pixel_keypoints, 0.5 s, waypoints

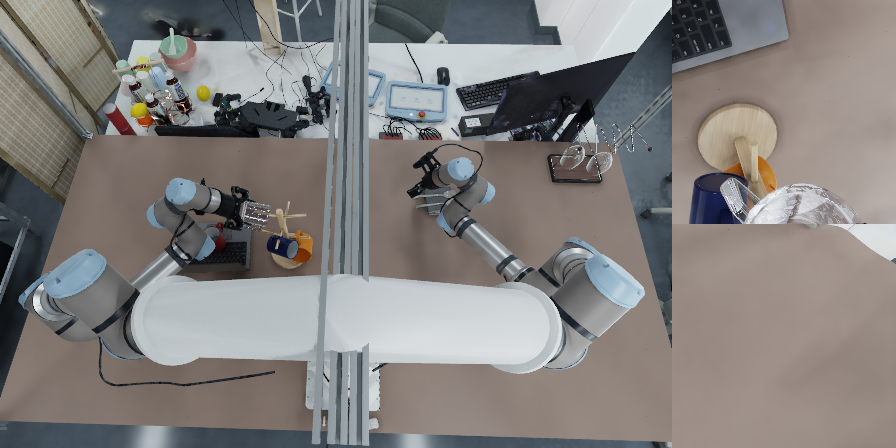R 318 -150 1730, -34 12 93, 72 -61 34, 88. L -295 -37 1500, 51 19 84, 16 -98 13, 74. Camera 1634, -1 -42 -91

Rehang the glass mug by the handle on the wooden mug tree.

R595435500570456500588433500 L370453484396455487392478491
